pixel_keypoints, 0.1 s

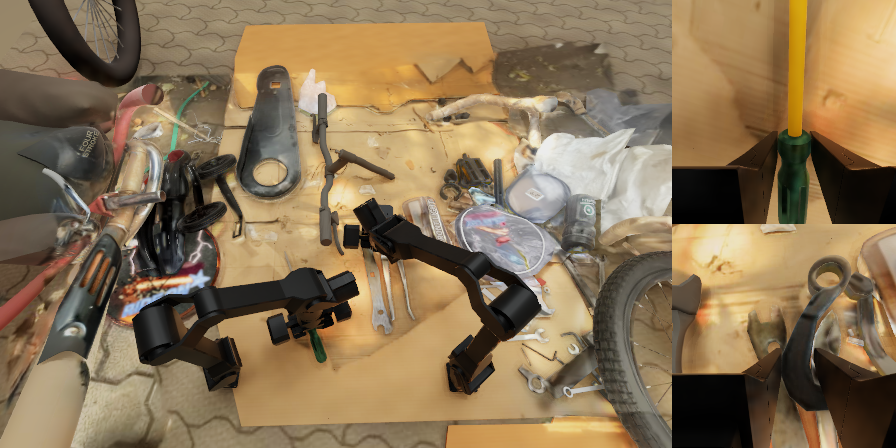R 111 34 968, -1 -5 100, 100 5 1, 20. L -62 251 851, -4 54 84, 93 -28 22, 20. Camera 896, 2 -53 -85

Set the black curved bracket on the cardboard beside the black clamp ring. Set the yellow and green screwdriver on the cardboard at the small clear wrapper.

R551513512540509510547509511 L470622508475645505467648511
